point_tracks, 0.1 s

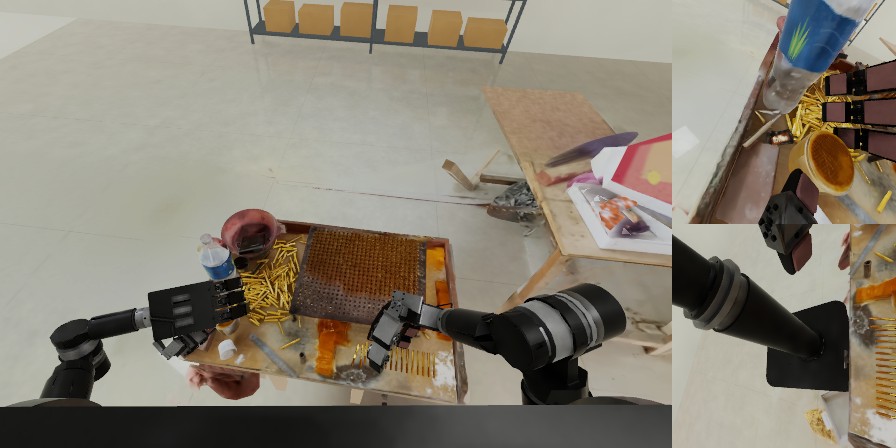R 95 274 623, -90 20 39, 43 61 66, 117, tips -38 84 168, 68 210 227, 66 238 202, 65 257 170. L -307 246 847, 56 73 39, -51 68 -53, 57, tips -26 -97 159, -16 -168 178, -31 -176 143, -30 -194 115. Base. Camera 893, 1 -64 -77
0: (448.8, 362.2, 0.576)
1: (372.6, 352.2, 0.578)
2: (395.6, 375.0, 0.669)
3: (-0.038, 0.084, 0.168)
4: (0.068, 0.210, 0.227)
5: (0.066, 0.238, 0.202)
6: (0.065, 0.257, 0.170)
10: (186.3, 287.3, 0.799)
11: (209.5, 329.3, 0.826)
12: (230.0, 304.9, 0.867)
13: (-0.026, -0.097, 0.159)
14: (-0.016, -0.168, 0.178)
15: (-0.031, -0.176, 0.143)
16: (-0.030, -0.194, 0.115)
base: (0.000, 0.000, 0.000)

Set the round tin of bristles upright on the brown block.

0: (448.7, 362.3, 0.576)
1: (372.5, 352.3, 0.578)
2: (395.6, 375.1, 0.669)
3: (-0.037, 0.084, 0.167)
5: (0.066, 0.239, 0.202)
10: (179.7, 287.2, 0.791)
11: (202.8, 329.8, 0.818)
12: (224.0, 305.7, 0.858)
13: (-0.026, -0.096, 0.160)
